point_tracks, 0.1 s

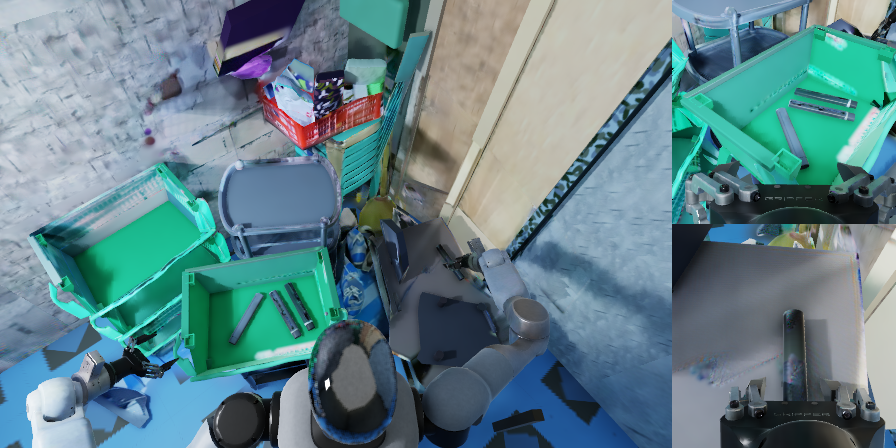R 477 159 1596, -23 10 97, 90 -36 25, 60. L -487 354 1109, 48 -13 87, 77 54 -34, 103. Camera 1430, 2 -55 -83
0: (466.4, 262.0, 1.480)
1: (442.4, 265.8, 1.586)
2: (458.2, 258.5, 1.606)
10: (128.8, 364.7, 1.005)
11: (181.5, 360.1, 1.088)
12: (155.2, 332.4, 1.130)

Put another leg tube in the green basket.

0: (466.7, 262.3, 1.482)
1: (446.8, 264.1, 1.593)
2: (454.4, 260.6, 1.603)
10: (128.8, 364.8, 1.005)
11: (181.4, 360.2, 1.088)
12: (155.1, 332.5, 1.130)
